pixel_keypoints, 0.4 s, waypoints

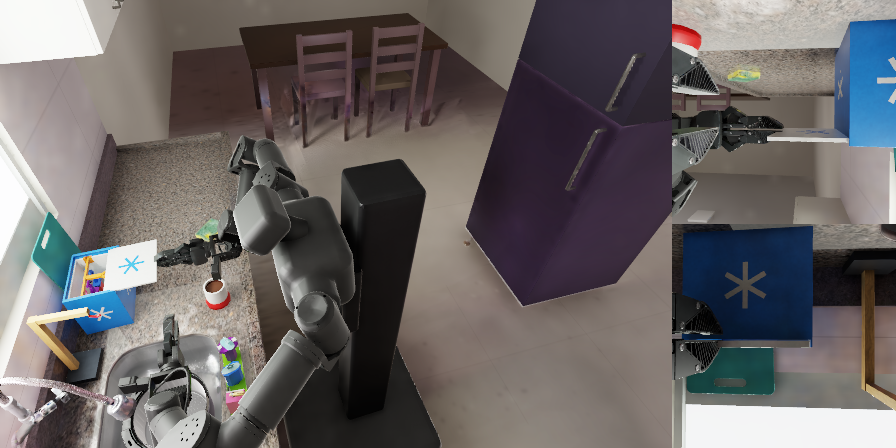R -588 117 1322, -95 21 -22, 0 -72 -69, 6. L -491 289 1199, -28 -66 70, 0 -73 -69, 32. Camera 1164, 0 -73 -69

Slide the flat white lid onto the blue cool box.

R356542498320556495317551500 L338698501335638503339651498
